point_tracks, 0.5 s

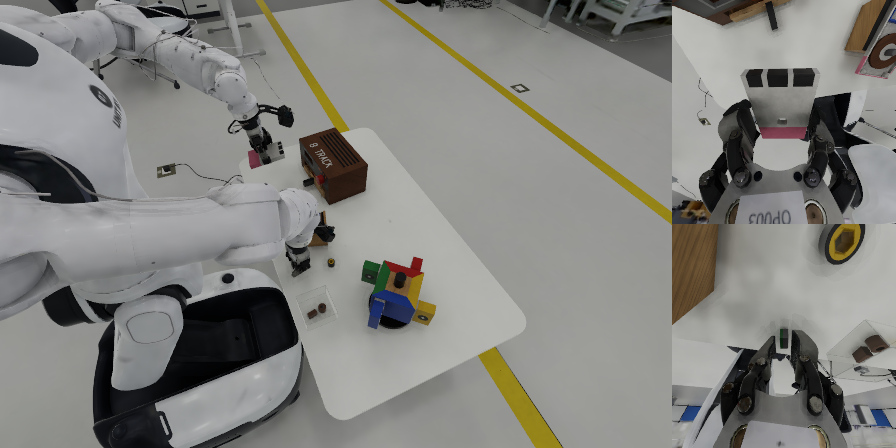R -113 135 969, -7 66 75, 62 61 -49, 21. L -222 -224 1024, 20 57 80, 24 76 -60, 73. Camera 865, 0 -62 -78
0: (297.4, 244.6, 0.880)
1: (294.3, 264.6, 0.979)
2: (302.0, 273.9, 0.959)
10: (250.3, 122.0, 0.928)
11: (267.4, 162.7, 0.996)
12: (264.2, 144.2, 1.052)

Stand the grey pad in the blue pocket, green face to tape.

0: (296.3, 246.4, 0.880)
1: (294.7, 268.6, 0.974)
2: (298.9, 273.7, 0.963)
10: (250.3, 122.0, 0.928)
11: (267.3, 162.0, 0.998)
12: (264.3, 144.8, 1.050)
